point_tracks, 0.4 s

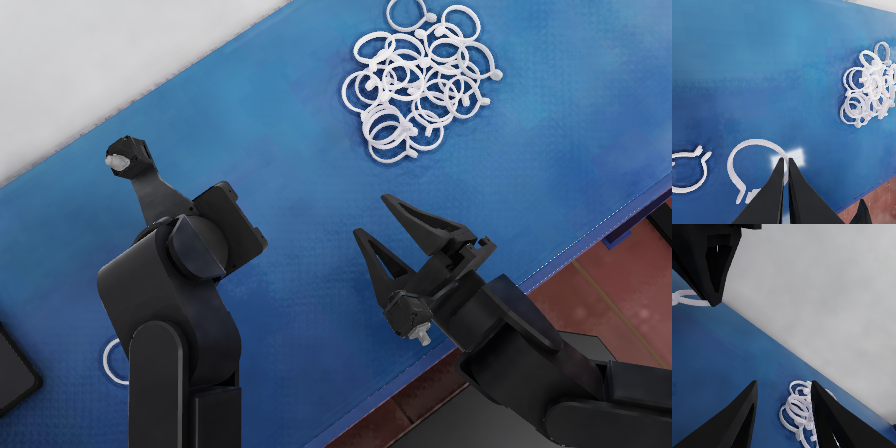R 39 -2 800, -68 -69 26, 57 -71 -41, 40. L -95 -1 809, 22 -24 95, 79 -52 -31, 3. Base. Camera 885, 0 -26 -97
0: (475.3, 317.4, 0.769)
1: (359.9, 245.2, 0.813)
2: (399.1, 197.5, 0.788)
10: (180.5, 260.2, 0.696)
11: (240.6, 216.2, 0.805)
12: (221.2, 229.5, 0.813)
base: (0.000, 0.000, 0.000)

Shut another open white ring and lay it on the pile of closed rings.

0: (459.0, 342.6, 0.769)
1: (347.2, 261.0, 0.807)
2: (389.5, 217.1, 0.778)
10: (216.0, 257.8, 0.686)
11: (263.9, 201.6, 0.794)
12: (251.0, 217.5, 0.801)
base: (0.000, 0.000, 0.001)
